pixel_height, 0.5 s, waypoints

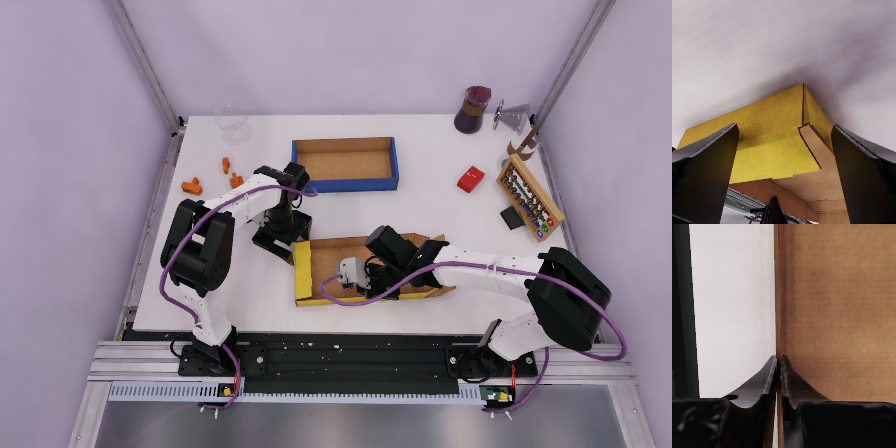R 66 922 322, -56 83 -3, -6 0 100, 3. L -121 924 449, -7 100 -5, 45 8 89, 75. Camera 966, -2 87 49, 100 2 0

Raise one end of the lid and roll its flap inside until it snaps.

R370290038504507500497 L301255042488487496499
